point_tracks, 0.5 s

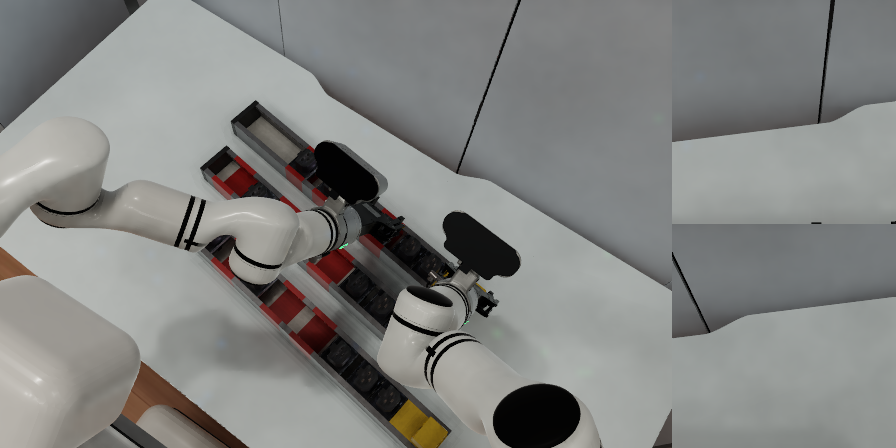R 200 90 923, 36 -2 93, 73 63 -27, 49. L 75 -19 973, 48 -14 87, 71 63 -29, 48. Camera 990, 0 -41 -91
0: (457.8, 295.4, 0.811)
1: (454.2, 270.0, 0.932)
2: (491.4, 300.8, 0.913)
10: (348.6, 221.9, 0.869)
11: (400.8, 225.4, 0.963)
12: (368.4, 197.8, 0.983)

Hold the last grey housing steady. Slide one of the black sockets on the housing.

0: (454.2, 303.1, 0.842)
1: (451.7, 277.7, 0.963)
2: (488.1, 308.0, 0.943)
10: (348.1, 228.0, 0.887)
11: (399.6, 231.0, 0.981)
12: (367.5, 203.5, 1.001)
